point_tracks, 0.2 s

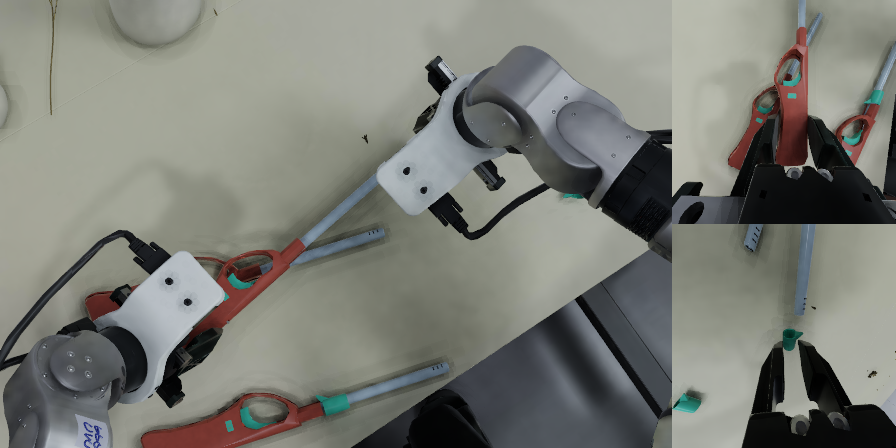R 84 -75 830, -29 7 96, -67 -73 -15, 14. L -109 77 783, 41 -19 89, 68 71 -16, 29. Camera 827, 0 -22 -97
0: (494.0, 113.1, 0.715)
1: (445.3, 152.2, 0.833)
2: (419.9, 123.3, 0.828)
10: (112.5, 365.3, 0.677)
11: (223.1, 340.2, 0.779)
12: (183.5, 296.2, 0.787)

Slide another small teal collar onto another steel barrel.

0: (483.4, 116.0, 0.712)
1: (427.4, 148.9, 0.827)
2: (412.7, 131.3, 0.824)
10: (112.4, 365.3, 0.676)
11: (218.3, 334.8, 0.780)
12: (188.2, 301.4, 0.786)
